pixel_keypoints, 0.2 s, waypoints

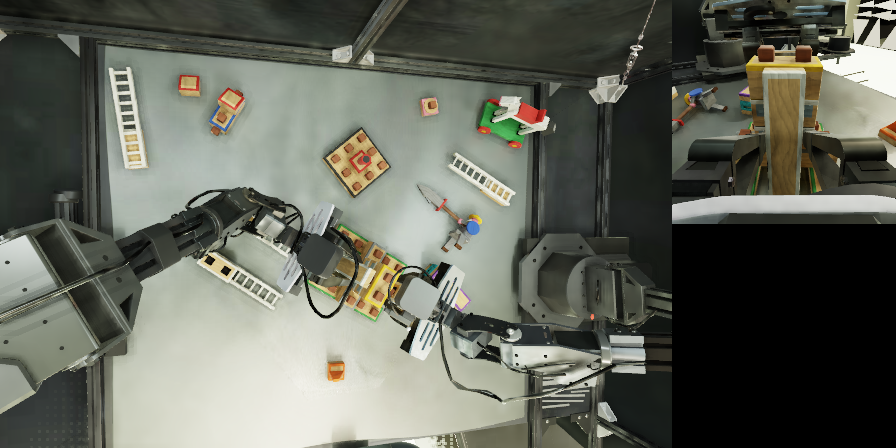R 97 116 674, -61 -23 76, -46 88 -11, 31. L 26 77 657, 75 46 47, -48 87 -9, 31. Camera 711, 24 3 -97

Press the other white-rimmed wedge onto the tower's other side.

R607639497553588495549603499 L460522500512576502519561498
